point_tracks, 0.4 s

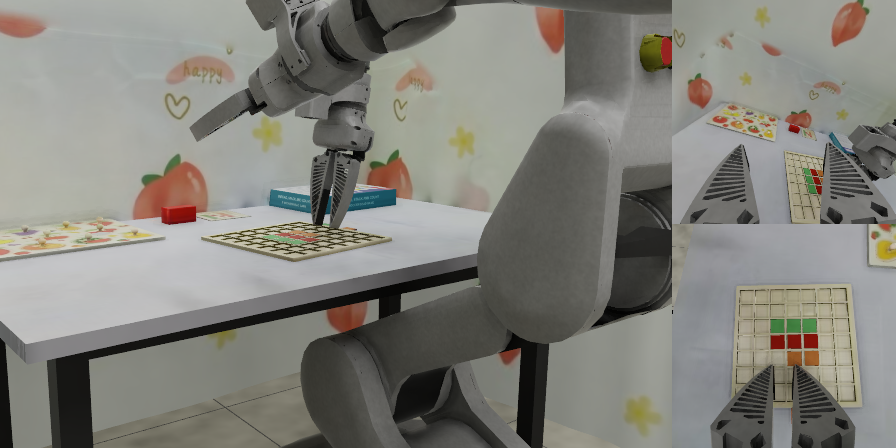R -14 -10 1176, -16 99 1, -72 -12 68, 28. L -123 -141 915, -54 20 82, 69 -44 57, 119. Camera 230, 1 -98 -18
0: (338.7, 144.8, 1.174)
1: (337.9, 219.4, 1.159)
2: (316.7, 215.9, 1.192)
10: (284.8, 79.1, 0.817)
11: (279.2, 94.5, 0.955)
12: (194.9, 133.3, 0.876)

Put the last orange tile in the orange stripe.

0: (352.8, 142.6, 1.220)
1: (352.0, 214.4, 1.204)
2: (330.8, 211.0, 1.238)
